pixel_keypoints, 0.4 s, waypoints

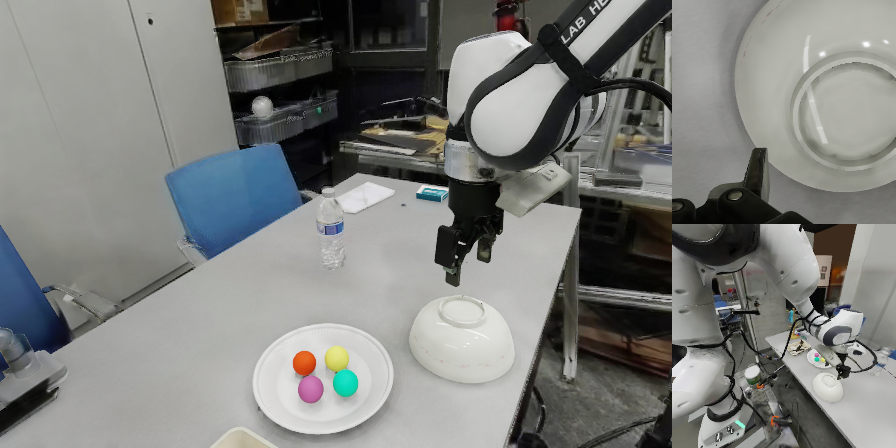R 213 79 643, 8 90 43, -74 34 -58, 88. Camera 519, -7 -89 -45

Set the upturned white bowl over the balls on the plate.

R633535543644606540608650544
